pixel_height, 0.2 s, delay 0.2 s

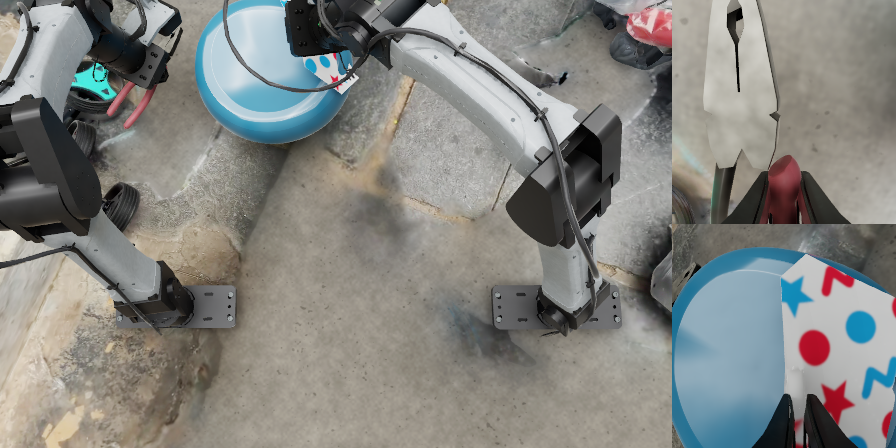R -75 671 386, -44 81 38, 89 36 28, 8. L -336 796 388, 12 98 15, 87 -3 -49, 15. Camera 872, -4 99 16, 100 4 0

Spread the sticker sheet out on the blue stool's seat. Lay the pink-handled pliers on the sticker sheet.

R274050175499503496492 L151063105502482502485
